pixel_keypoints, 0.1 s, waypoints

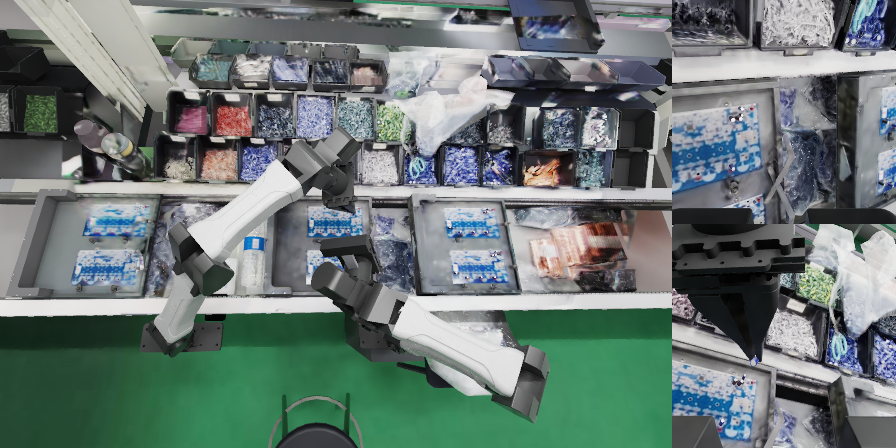R 74 49 723, 13 -73 67, 94 -13 -33, 23. L 40 -33 735, 42 16 89, 91 -10 -41, 3. Camera 956, 6 -31 -95

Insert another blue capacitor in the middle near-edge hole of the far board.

R531597503524533502544529494 L504471490529486490524488487
